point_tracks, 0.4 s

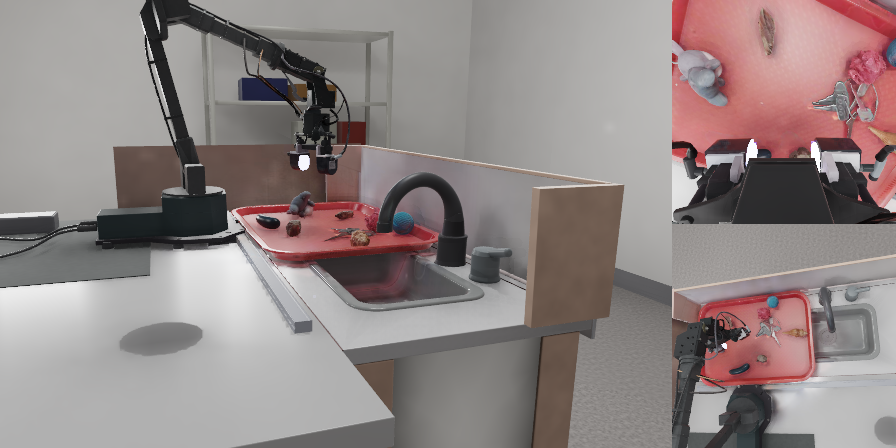R -43 -108 997, 0 98 19, 68 14 -72, 44. Camera 221, 1 -98 -20
0: (312.7, 99.9, 0.975)
1: (302.0, 165.0, 1.020)
2: (324.4, 167.2, 0.974)

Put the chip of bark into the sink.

0: (322.4, 111.2, 0.994)
1: (310.4, 174.5, 1.039)
2: (334.2, 177.2, 0.996)
